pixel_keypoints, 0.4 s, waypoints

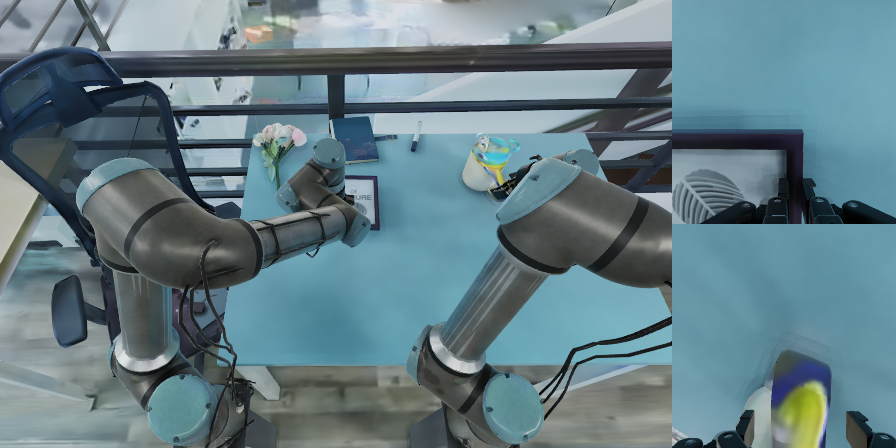R 506 -120 1175, -16 4 99, -78 60 -16, 75. L -12 -37 1160, 1 41 91, -100 -1 1, 14. Camera 1012, 0 -54 -84

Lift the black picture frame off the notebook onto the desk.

R691432500675429499655454500 L494513440491537446498537447
